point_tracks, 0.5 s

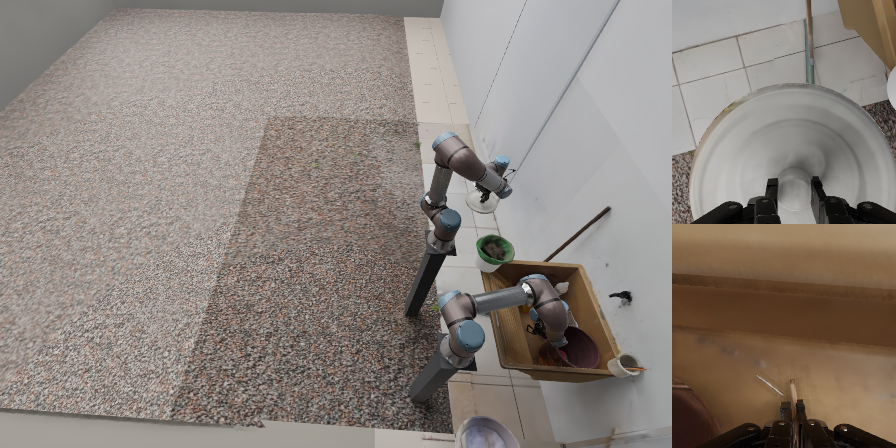R 1222 660 2093, -2 68 73, -3 -73 68, 5. L 885 -150 2060, 0 60 80, -33 75 -57, 29. Camera 2095, 0 -61 -80
0: (544.6, 322.4, 2.006)
1: (536.3, 333.6, 2.085)
2: (534.5, 329.7, 2.102)
10: (489.8, 185.2, 1.964)
11: (482.3, 202.0, 2.046)
12: (483.0, 196.2, 2.074)

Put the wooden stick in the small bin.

0: (543.7, 320.4, 1.995)
1: (532.0, 331.0, 2.074)
2: (530.6, 327.9, 2.088)
10: (489.8, 185.3, 1.964)
11: (482.5, 200.3, 2.054)
12: (482.8, 197.9, 2.066)
